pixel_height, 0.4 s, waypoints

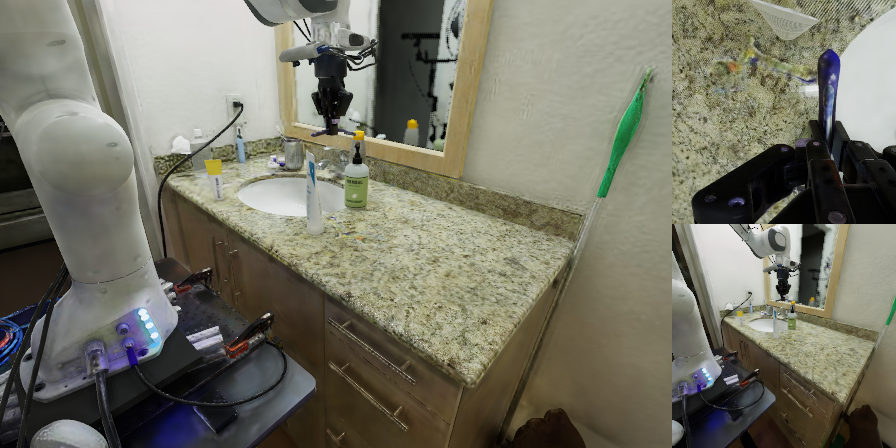R -9 146 821, 2 100 -8, -61 7 79, 12. Camera 382, 0 44 90, 100 -1 0

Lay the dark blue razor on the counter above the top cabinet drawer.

R354139230502500500488
